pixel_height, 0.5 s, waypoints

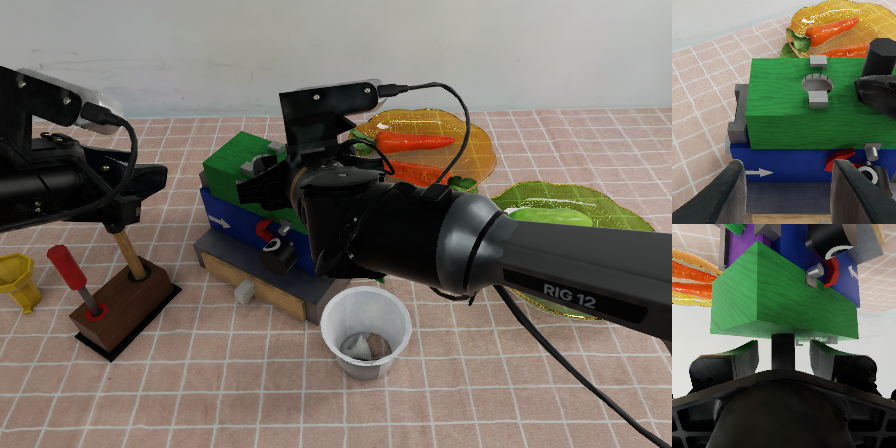R -50 338 425, -23 46 85, -97 -1 -26, 51. L -192 283 352, 45 48 76, 86 0 -51, 36. Camera 529, -2 71 70, 100 3 0

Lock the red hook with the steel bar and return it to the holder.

R301163197501502499501 L139171246500500500501
